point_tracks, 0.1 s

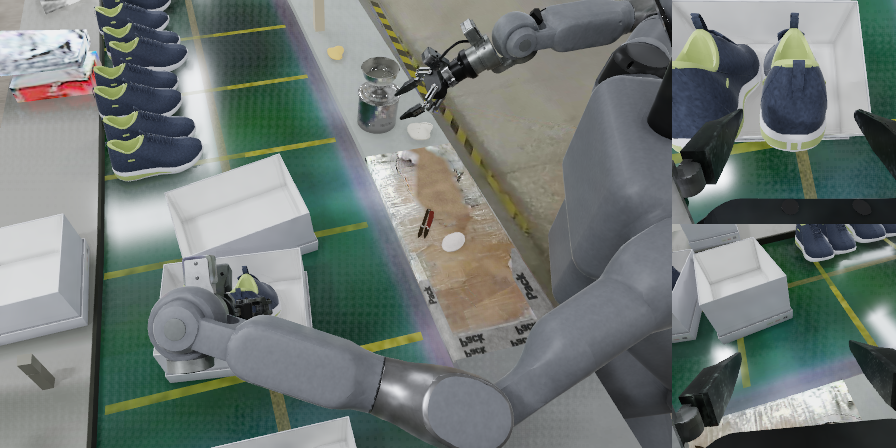R 151 -283 1260, -80 42 43, -6 -76 64, 88. L -181 155 956, 1 9 100, 99 -12 0, 88. Camera 1039, 0 -65 -76
0: (443.2, 79.2, 1.209)
1: (402.1, 120.7, 1.226)
2: (395.9, 92.6, 1.295)
10: (221.7, 314.3, 0.837)
11: (266.3, 305.5, 0.956)
12: (207.3, 312.3, 0.956)

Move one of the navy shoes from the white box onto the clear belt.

10: (222.2, 314.1, 0.841)
11: (266.7, 305.6, 0.961)
12: (208.0, 312.2, 0.961)
